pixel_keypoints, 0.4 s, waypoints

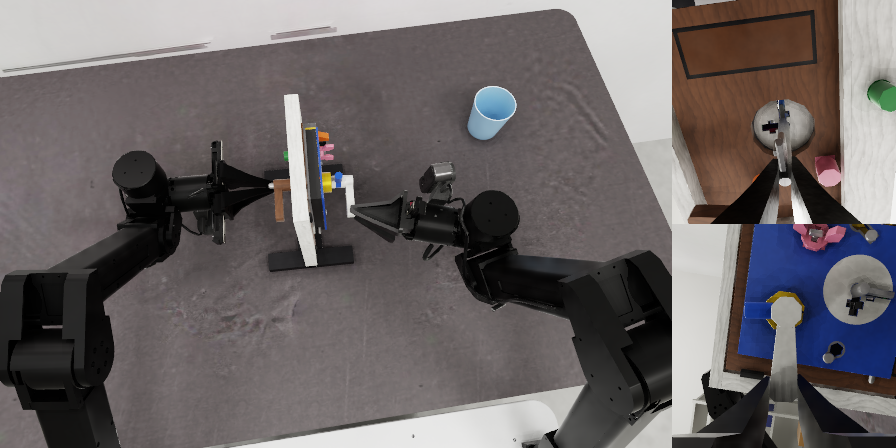R 29 -17 629, -99 -16 0, -3 21 98, 16. L -114 -59 692, 100 -9 2, -9 -97 24, 9. Camera 747, -1 -35 -94

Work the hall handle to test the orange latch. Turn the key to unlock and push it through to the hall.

R600502500521480513519485487 L357452499431435498432452499
